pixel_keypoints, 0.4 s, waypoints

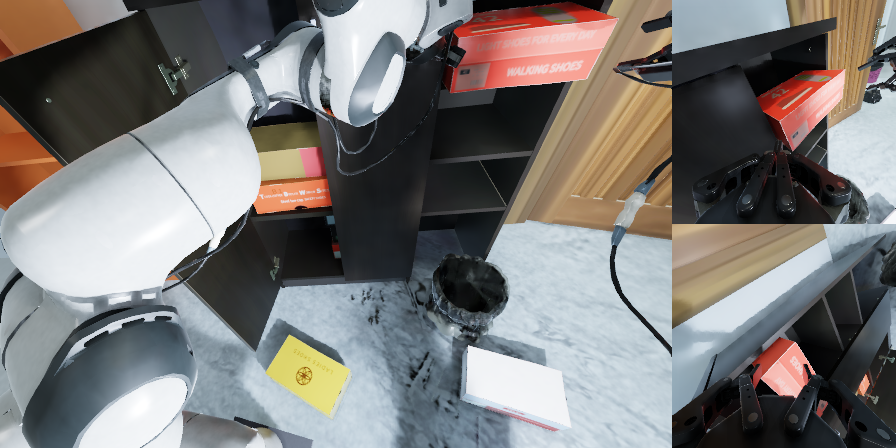R 551 -326 505, -26 -30 92, -43 89 17, 70. L 208 -332 537, 59 -26 77, 71 62 -33, 0. Camera 1218, -12 -67 -73

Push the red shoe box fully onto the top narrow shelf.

R851227505771238513756273500 L581245440608269452601264449
